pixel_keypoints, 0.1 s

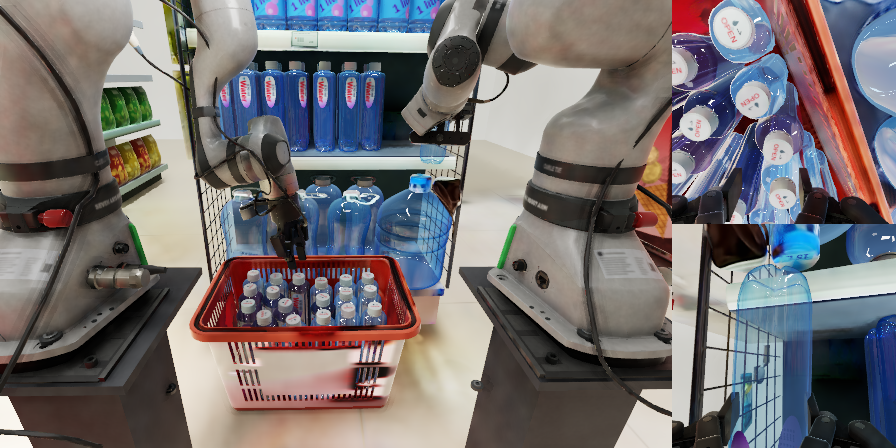R 253 -264 860, 21 -5 98, -97 -10 20, 58. L -99 94 878, 18 94 29, 39 -34 86, 51. Camera 735, 1 -92 -39

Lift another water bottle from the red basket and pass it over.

R603317515606338518591338508 L452490502469548499457564507
